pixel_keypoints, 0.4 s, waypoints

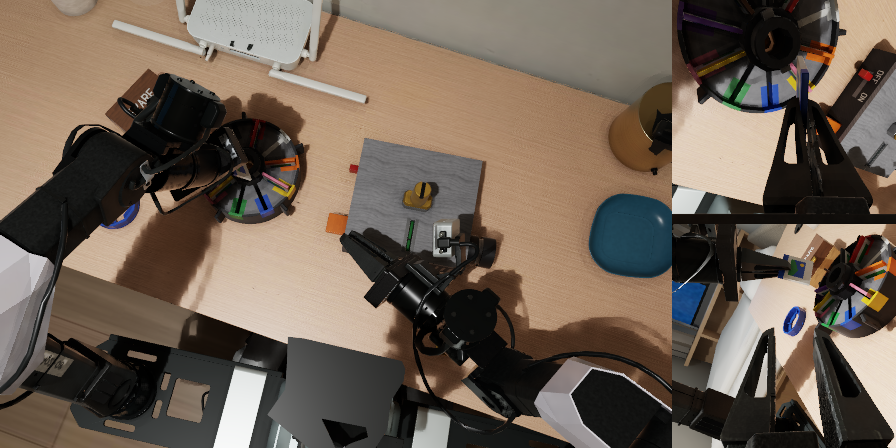R 22 22 758, -73 -64 23, 41 -14 90, 22. L -144 -83 810, 28 -12 95, 84 -45 -30, 3. Camera 929, 0 -22 -98

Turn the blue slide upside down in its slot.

R589625500510538502526523504 L408441530422443538410451528
